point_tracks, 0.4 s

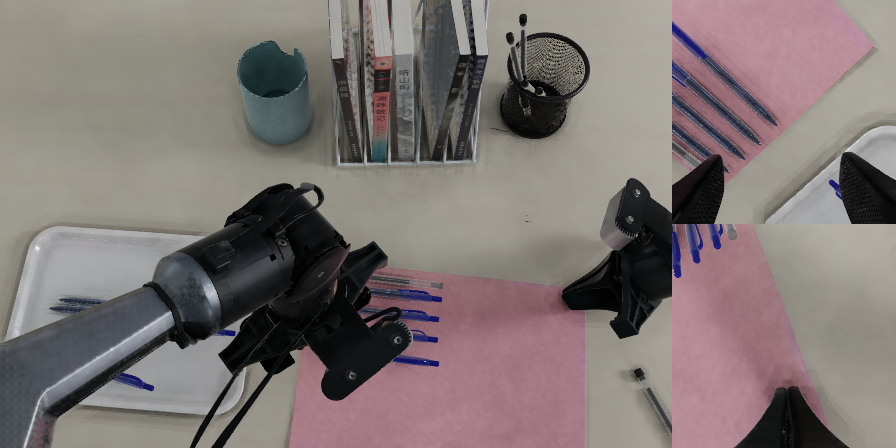R 258 76 876, -67 34 66, 42 -56 72, 0. L -24 101 767, 3 40 92, -79 57 -22, 63. Camera 853, -2 -40 -92
0: (684.5, 260.4, 0.797)
1: (575.5, 300.9, 0.869)
2: (579.5, 289.3, 0.884)
10: (301.1, 289.6, 0.657)
11: (274.6, 358.3, 0.758)
12: (345.6, 305.6, 0.776)

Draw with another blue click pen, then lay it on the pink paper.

0: (683.5, 261.8, 0.801)
1: (576.1, 302.7, 0.873)
2: (580.2, 291.1, 0.888)
10: (350.5, 289.8, 0.657)
11: (317.7, 354.5, 0.760)
12: (389.9, 303.8, 0.775)
